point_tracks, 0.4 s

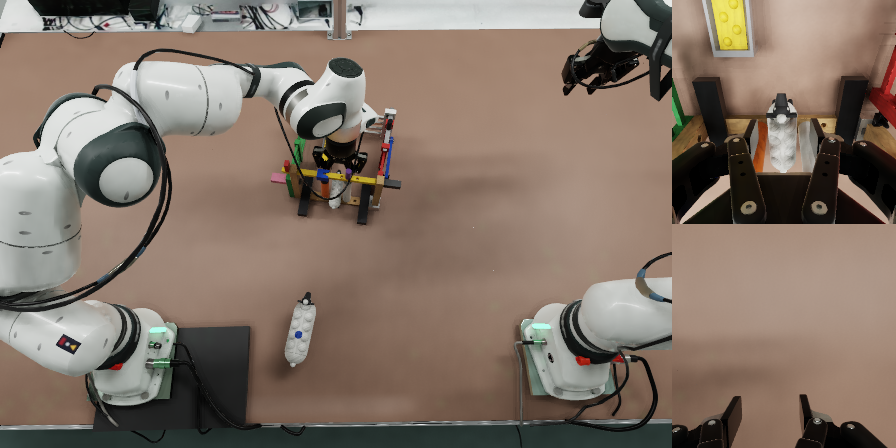R 545 -302 897, 0 34 94, 100 -2 1, 52. L 8 -133 1092, -3 50 86, 99 15 -5, 50. Camera 1055, 0 -34 -94
0: (614.1, 48.9, 0.784)
1: (563.0, 89.7, 0.896)
2: (594.9, 89.0, 0.897)
10: (340.7, 145.8, 0.988)
11: (351.6, 177.2, 1.090)
12: (326.1, 173.5, 1.093)

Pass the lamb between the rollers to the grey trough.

0: (616.1, 49.2, 0.780)
1: (564.2, 89.9, 0.892)
2: (596.2, 89.3, 0.894)
10: (340.3, 145.9, 0.987)
11: (351.3, 177.2, 1.089)
12: (325.8, 173.6, 1.092)
